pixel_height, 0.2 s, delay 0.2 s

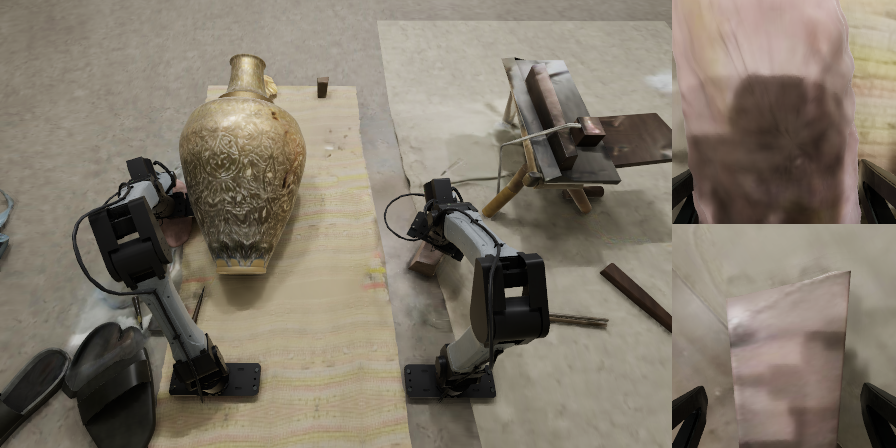R 263 888 472, 19 94 29, 85 -1 -53, 97. L -462 936 591, -8 92 37, 98 0 20, 93. Camera 950, 0 86 51, 100 0 0

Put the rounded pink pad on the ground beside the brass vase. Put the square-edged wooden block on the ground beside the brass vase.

R435247032499500500501 L164210068501500501501
